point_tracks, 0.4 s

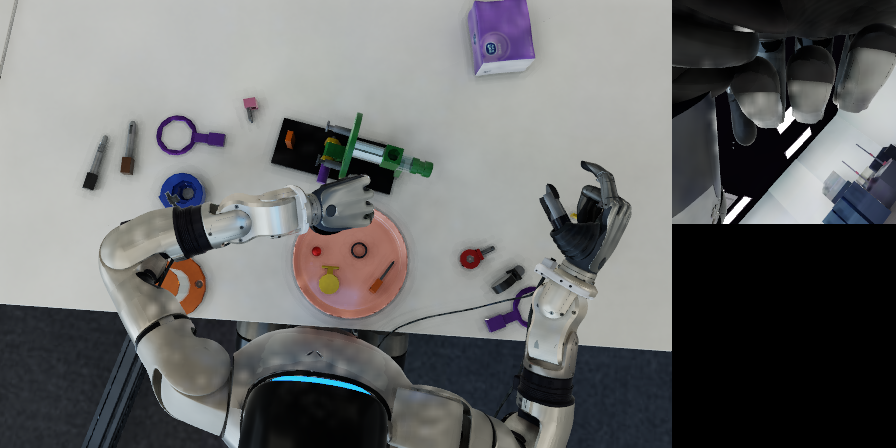R 286 -55 642, -45 -84 31, -69 55 47, 38, tips -14 -72 126, -14 -123 125, -1 -82 78, 13 -84 74, 29 -88 66. L 16 -26 794, 5 10 99, 100 -8 -4, 24, tips 21 72 133, 19 108 131, 20 80 83, 32 82 74, 44 86 63. Camera 899, 0 -12 -99
0: (630.6, 263.3, 0.605)
1: (591.1, 165.1, 0.628)
2: (548.5, 192.9, 0.656)
3: (-0.014, -0.072, 0.126)
4: (-0.014, -0.123, 0.125)
5: (-0.001, -0.082, 0.078)
6: (0.013, -0.084, 0.074)
7: (0.029, -0.088, 0.066)
10: (344.0, 195.0, 0.675)
11: (360.8, 205.9, 0.793)
12: (332.1, 208.3, 0.795)
13: (0.021, 0.072, 0.133)
14: (0.019, 0.108, 0.131)
15: (0.020, 0.080, 0.083)
16: (0.032, 0.082, 0.074)
17: (0.044, 0.086, 0.063)

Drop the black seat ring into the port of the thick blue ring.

0: (630.8, 263.3, 0.605)
1: (592.2, 164.5, 0.628)
2: (548.0, 193.3, 0.656)
6: (0.013, -0.084, 0.073)
10: (340.6, 193.0, 0.710)
11: (367.4, 223.7, 0.818)
12: (331.5, 231.6, 0.820)
13: (0.020, 0.068, 0.134)
14: (0.018, 0.112, 0.133)
15: (0.020, 0.080, 0.082)
